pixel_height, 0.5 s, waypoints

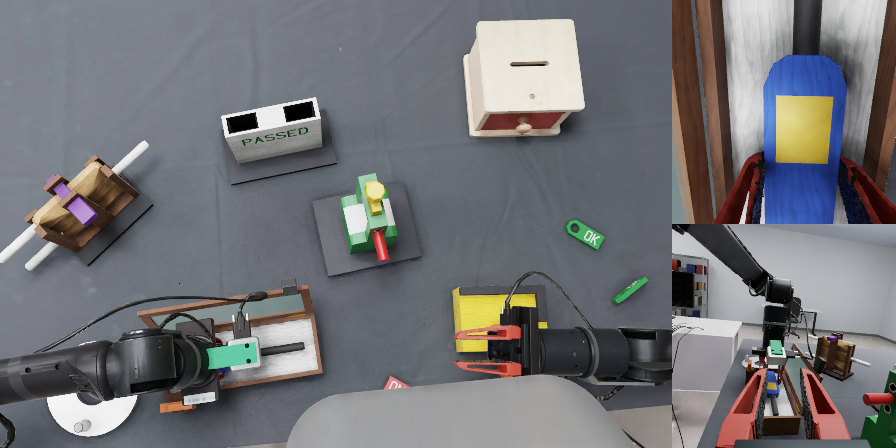R 158 711 5, -99 -13 0, 2 -11 99, 27. L -176 878 -6, 15 99 1, 15 -1 -99, 38. Camera 921, 0 98 22, 100 0 0

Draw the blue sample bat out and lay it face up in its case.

R469350210500500500501 L217359040500500499513
